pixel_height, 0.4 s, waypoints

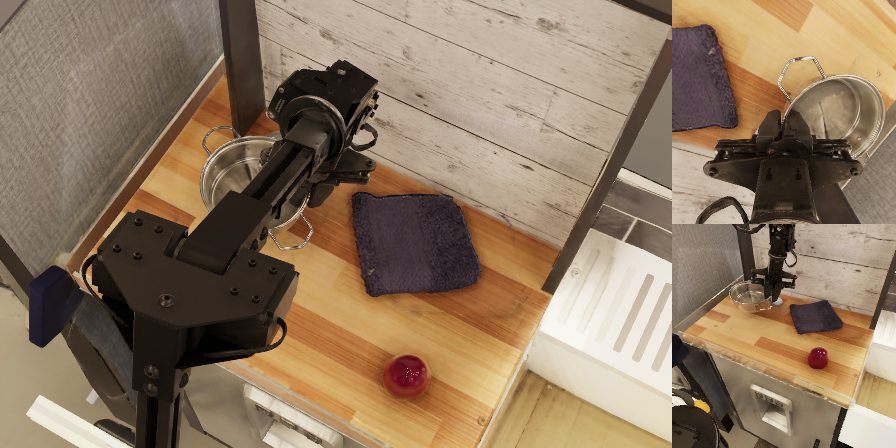R -27 776 420, -23 97 0, -97 -23 -2, 5. Camera 832, 0 90 44, 100 0 0

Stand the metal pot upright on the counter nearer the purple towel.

R332249052499519500495
